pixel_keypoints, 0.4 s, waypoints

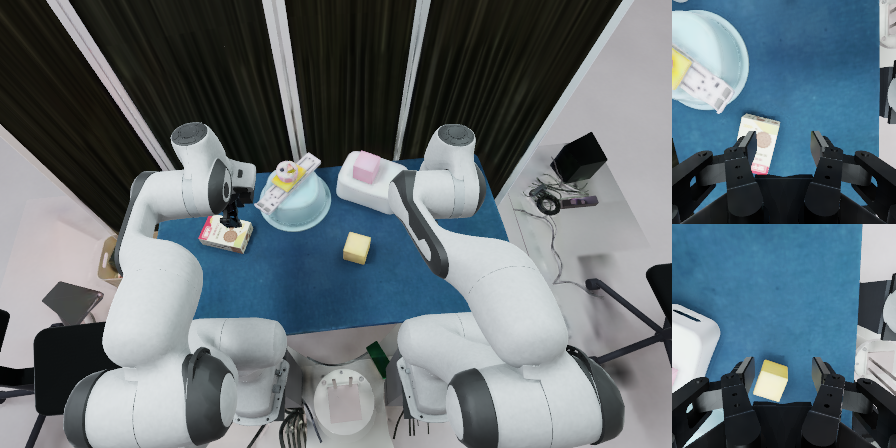R 226 -18 1048, -1 47 88, 3 88 -47, 54. L -258 -28 1048, 6 44 90, -1 90 -44, 50. Camera 1219, -2 -47 -88

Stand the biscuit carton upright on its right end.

R534467551527490539526510553 L340432605356482594363455590
